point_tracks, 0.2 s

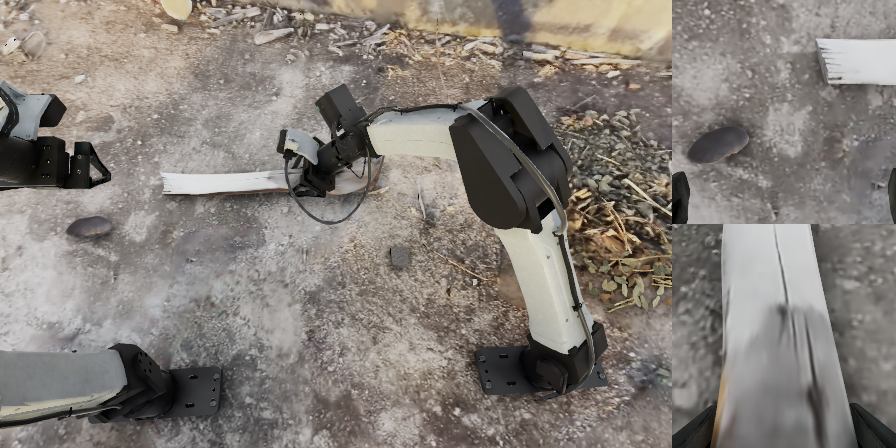R -87 -93 717, -74 34 59, 1 -86 51, 61. L -415 -76 523, 1 6 100, 100 -2 -1, 97. Camera 617, -1 -46 -89
0: (336.6, 155.2, 0.646)
1: (294.0, 196.4, 0.696)
2: (296.9, 166.4, 0.738)
10: (-7.5, 154.6, 0.404)
11: (108.6, 174.7, 0.523)
12: (34.6, 176.1, 0.524)

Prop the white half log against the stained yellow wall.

0: (338.8, 135.1, 0.598)
1: (290.3, 170.6, 0.652)
2: (291.7, 155.2, 0.672)
10: (-7.4, 154.7, 0.404)
11: (109.1, 174.8, 0.523)
12: (34.4, 176.3, 0.524)
